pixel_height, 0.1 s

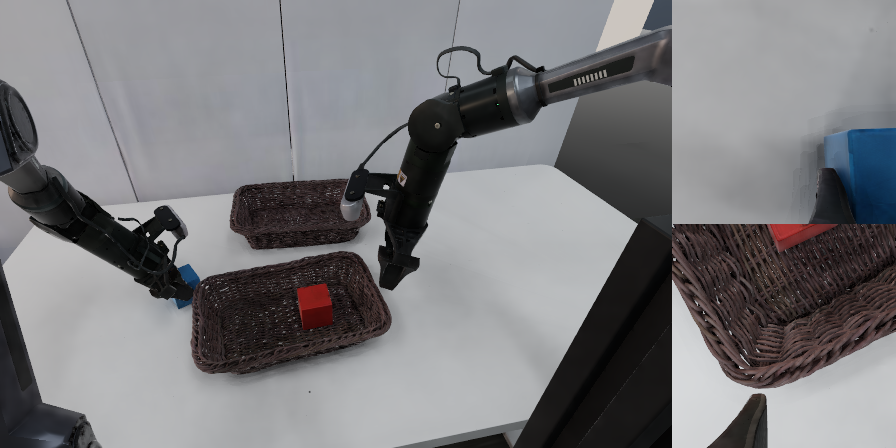R 83 375 446, -18 98 5, 19 -2 98, 99. L -280 485 500, 40 87 29, 63 -3 -78, 50. Camera 517, 0 58 82, 100 0 0

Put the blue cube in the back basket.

R390257142500500500501 L181283034501500501459
